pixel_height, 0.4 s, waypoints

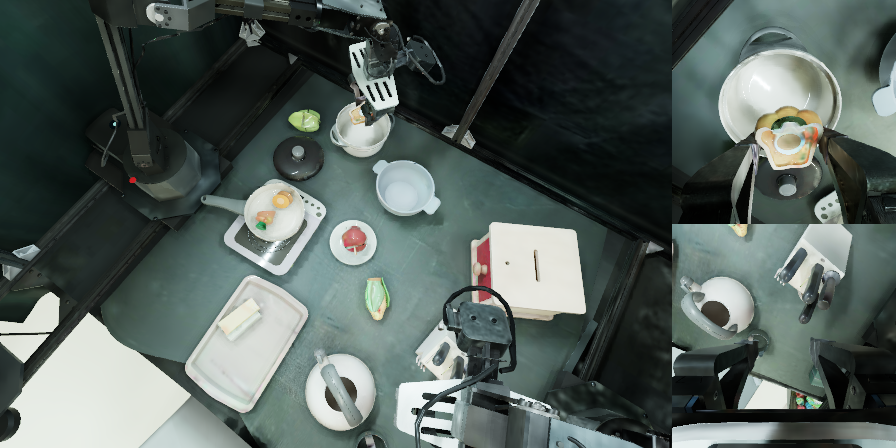R 134 503 -62, 1 100 0, 99 -1 -15, 47. L 60 623 472, 2 100 0, 31 -1 -95, 40. Camera 730, 0 94 35, 100 0 0

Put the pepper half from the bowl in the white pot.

R445412226500500500499 L364130052500507501460
